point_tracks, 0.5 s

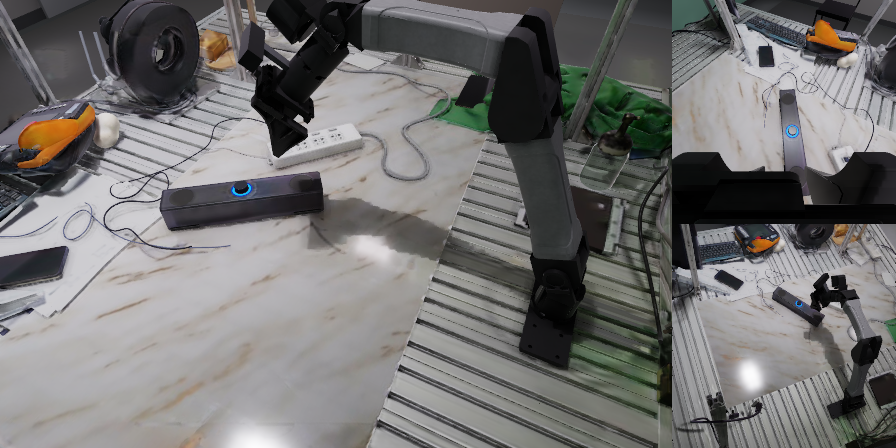R -96 -144 763, -66 54 52, -7 -73 67, 60. Camera 645, -2 -68 -73
0: (325.4, 91.5, 0.701)
1: (279.7, 154.8, 0.736)
2: (280.2, 126.5, 0.790)

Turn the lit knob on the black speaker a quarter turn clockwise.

0: (302.6, 110.2, 0.778)
1: (266.2, 171.5, 0.797)
2: (258.1, 147.6, 0.848)
